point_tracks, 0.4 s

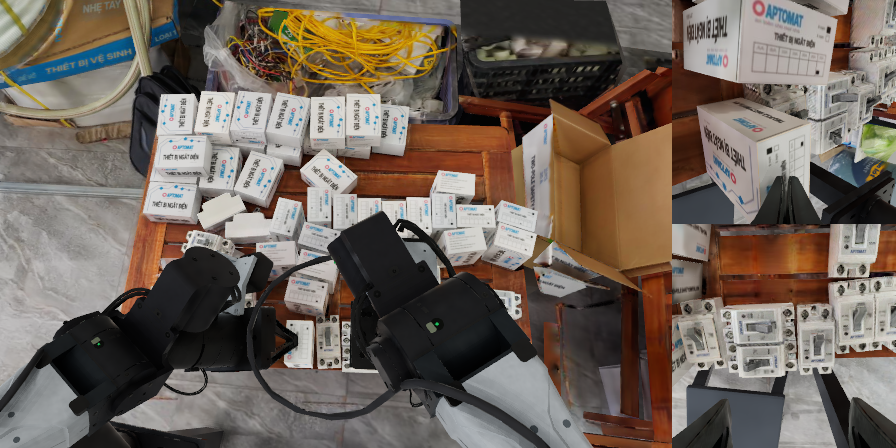R 68 126 548, 2 21 98, 100 3 -2, 57. L -61 145 602, 64 18 75, 77 -20 -61, 3. Camera 703, 0 -36 -93
0: (409.5, 336.4, 0.431)
1: (361.3, 333.7, 0.549)
2: (429.6, 336.0, 0.547)
10: (206.2, 340.2, 0.513)
11: (293.7, 339.5, 0.595)
12: (280.6, 340.6, 0.610)

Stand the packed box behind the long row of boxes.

0: (409.5, 336.4, 0.431)
1: (361.2, 333.7, 0.549)
2: (429.6, 336.0, 0.547)
10: (160.2, 344.8, 0.488)
11: (261.3, 333.0, 0.568)
12: (249.7, 333.0, 0.583)
